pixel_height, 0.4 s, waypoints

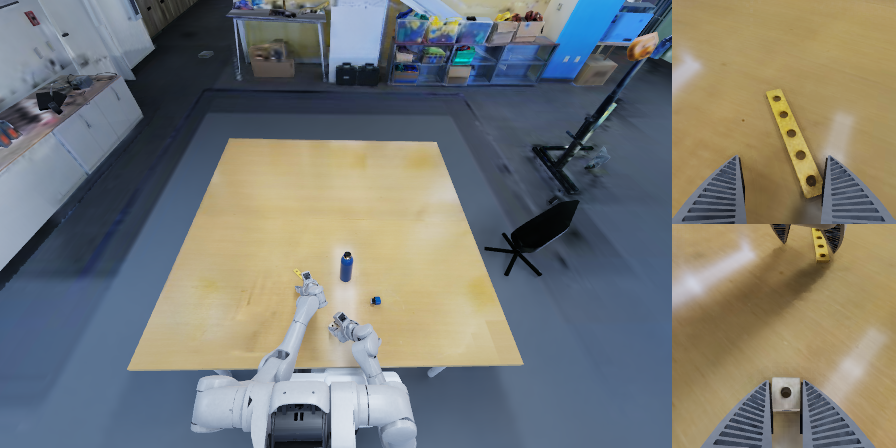R 17 1376 489, -41 82 41, 71 0 70, 31. L -141 1376 715, -26 78 57, 91 0 42, 86. Camera 1401, 2 77 64, 100 -2 0

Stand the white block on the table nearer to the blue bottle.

R333324038500500500487 L305284025500500500499
